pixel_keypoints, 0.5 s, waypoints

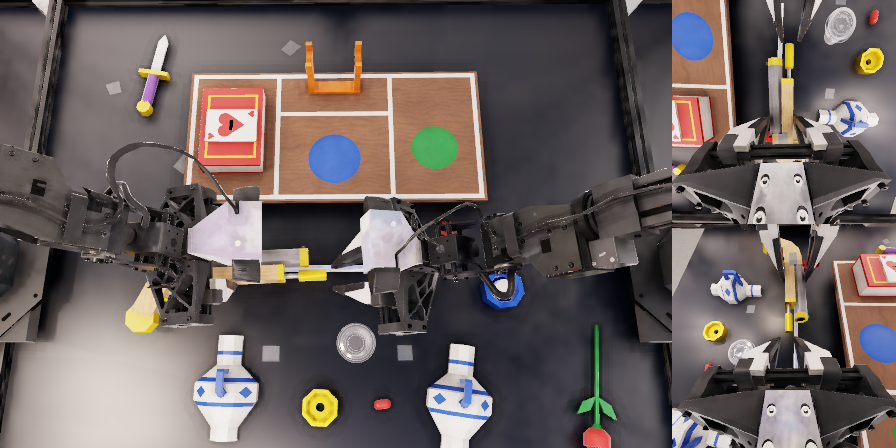R 6 64 660, -76 22 61, -5 -96 29, 23. L -130 53 655, 33 24 91, 4 96 -27, 39. Camera 693, -1 -27 -96

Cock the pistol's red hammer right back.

R621419455539466490542421483 L345436378405458425401398392
